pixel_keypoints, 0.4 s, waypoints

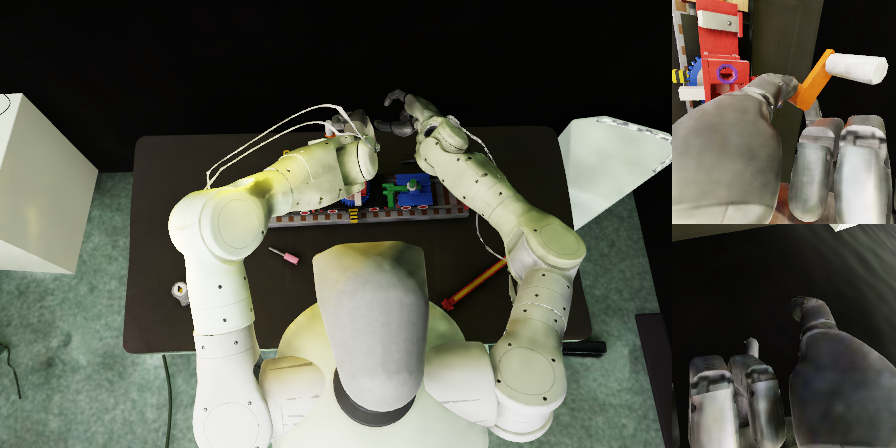R 121 -271 1276, -71 -5 70, -43 82 -38, 52, tips -37 -65 203, -34 -125 202, -15 -76 99, 4 -80 92, 22 -87 79. L 15 -189 1193, -48 -5 88, 55 -80 25, 15, tips -31 92 191, -31 115 191, -12 79 97, 5 80 91, 24 86 80. Camera 1301, -1 -32 -95

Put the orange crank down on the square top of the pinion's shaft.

R588330500554321501541356499t500499500i500501500m500500500r500500500 L538376504512376502507386505t500499500i500499500m500500500
